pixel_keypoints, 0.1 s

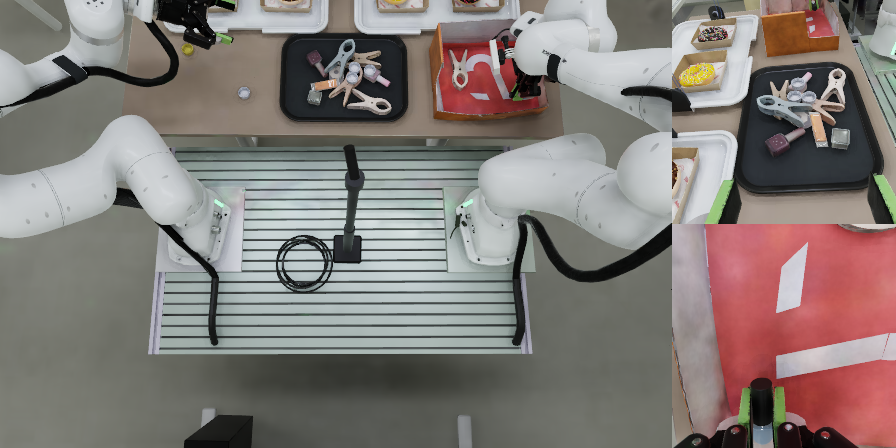R 474 -340 1157, 1 36 93, -2 -93 36, 16. L -232 -457 1019, 90 11 42, -2 98 -22, 88. Camera 1108, -1 -22 -98

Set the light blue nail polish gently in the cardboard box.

R699260508680313510679303505
